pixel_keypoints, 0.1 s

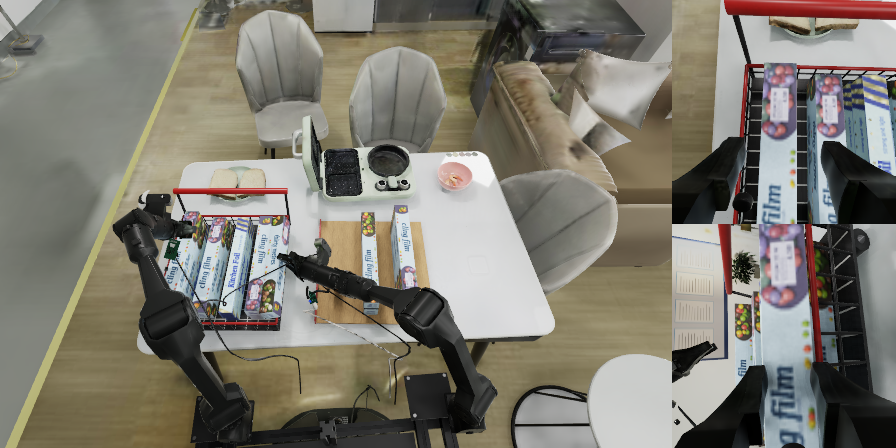R -149 111 1049, -83 -23 51, 33 54 77, 32. L -453 17 1002, 0 6 100, 100 3 0, 57. Camera 1055, -1 -57 -82

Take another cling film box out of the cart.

R483570490447546492453556485 L321506500357510500328508500
